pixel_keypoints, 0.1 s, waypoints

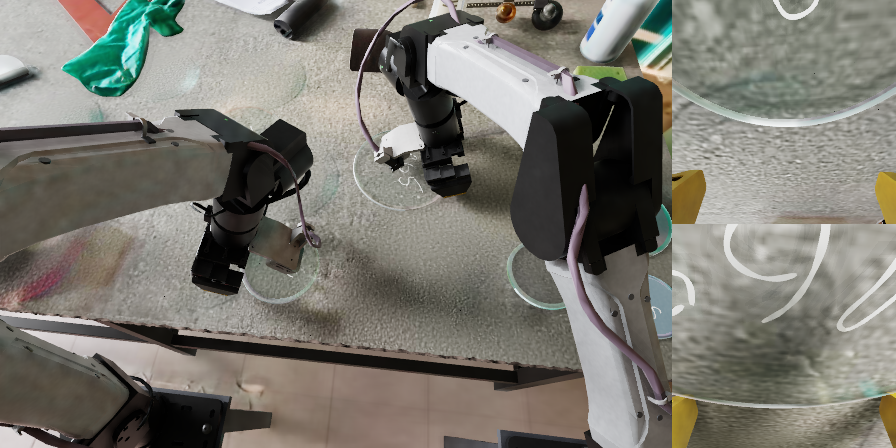R 190 -105 653, 39 40 83, -3 -89 45, 93. L -157 38 570, -30 39 87, -17 88 -45, 86. Camera 556, -4 -45 -89

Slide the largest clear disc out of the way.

R608319466625438466612353476 L404494523387589521407497516
